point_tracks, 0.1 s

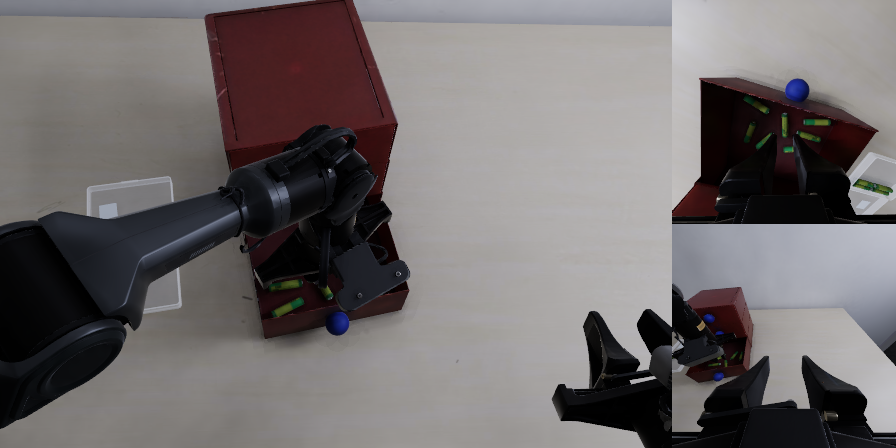R 245 89 507, -7 -62 78, 100 -1 9, 41. L -15 54 714, -5 45 89, -85 44 -27, 21. Camera 722, 5 -46 -89
0: (699.7, 459.0, 0.414)
1: (588.1, 329.1, 0.505)
2: (656.2, 327.3, 0.510)
10: (327.1, 224.0, 0.607)
11: (309.0, 276.9, 0.709)
12: (338.1, 261.1, 0.720)

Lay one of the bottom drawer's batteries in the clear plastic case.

0: (699.6, 459.0, 0.414)
1: (587.4, 329.2, 0.505)
2: (656.6, 327.4, 0.510)
10: (331.5, 226.7, 0.609)
11: (313.4, 276.5, 0.713)
12: (342.5, 260.5, 0.723)
